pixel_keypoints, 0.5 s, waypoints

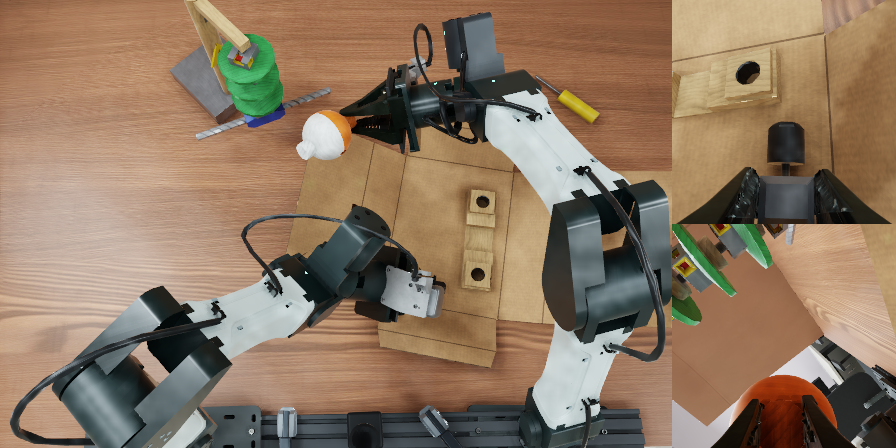R 20 -143 788, -95 13 27, 27 77 57, 21. L 121 92 846, 77 15 62, -18 98 -1, 22. Camera 890, -5 -32 -95

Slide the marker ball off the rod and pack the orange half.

R601320500512334508516354493 L519586510576609510579590511
